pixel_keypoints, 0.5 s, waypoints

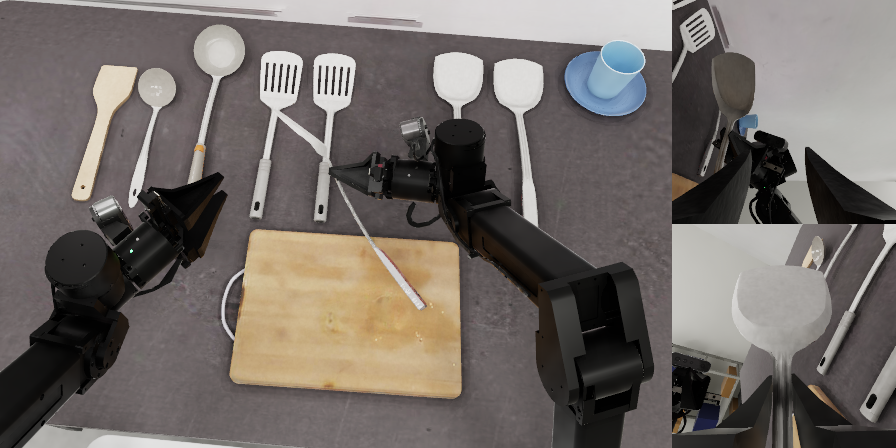R 1 -74 835, -96 -13 27, 26 3 96, 13. L -151 -40 718, 66 -67 35, 2 -45 -90, 39. Camera 854, 2 -43 -90

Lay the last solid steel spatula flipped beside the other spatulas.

R586426485504390484506397469 L359610496425489492431523500
